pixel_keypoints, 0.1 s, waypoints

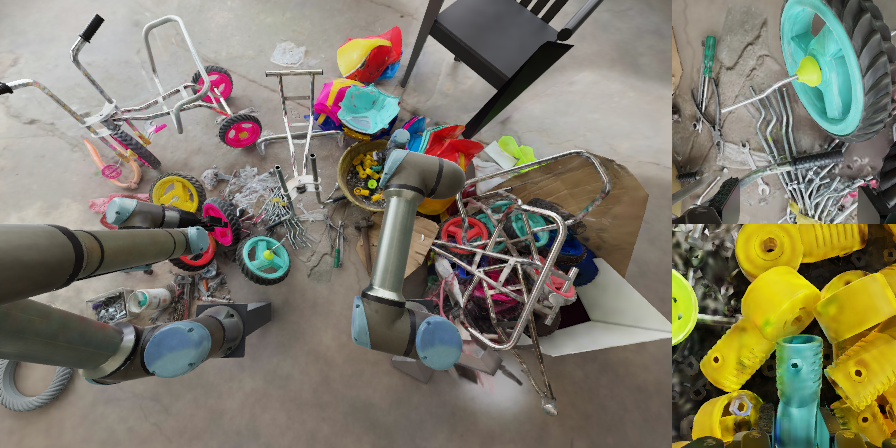R 257 -316 1334, -9 18 98, -18 -97 17, 28. L -444 12 906, 42 15 90, -90 22 38, 70. Camera 1290, 1 -23 -97

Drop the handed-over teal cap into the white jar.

R553400493546418495546412492 L354497501377507498392501503
